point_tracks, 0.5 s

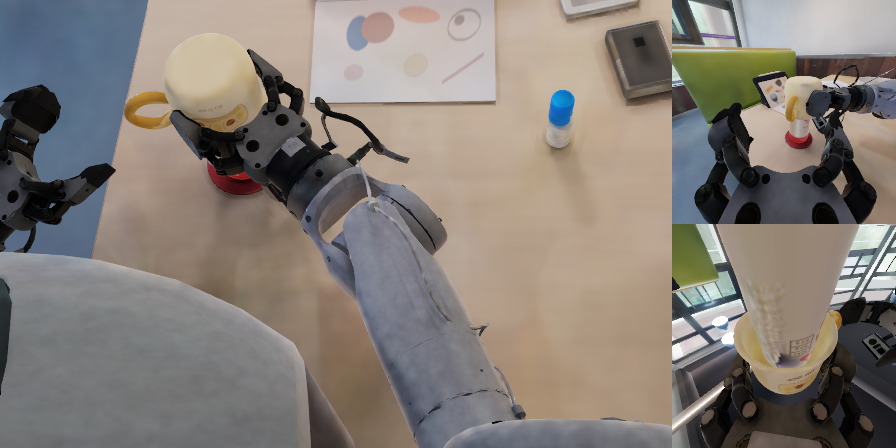R -127 -139 873, -70 -66 28, -71 68 -19, 98. L -254 -95 849, 72 -69 -3, 63 67 -40, 103. Camera 867, -14 -41 -90
0: (292.0, 162.4, 0.840)
1: (253.3, 49.9, 0.884)
2: (167.5, 125.0, 0.862)
10: (-6.8, 212.5, 0.853)
11: (111.7, 168.4, 0.824)
12: (48.3, 90.3, 0.873)

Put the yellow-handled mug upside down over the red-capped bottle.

0: (291.0, 162.0, 0.840)
1: (260.2, 42.5, 0.886)
2: (158.2, 131.9, 0.860)
10: (-6.5, 212.5, 0.853)
11: (111.8, 168.4, 0.824)
12: (48.5, 90.3, 0.873)
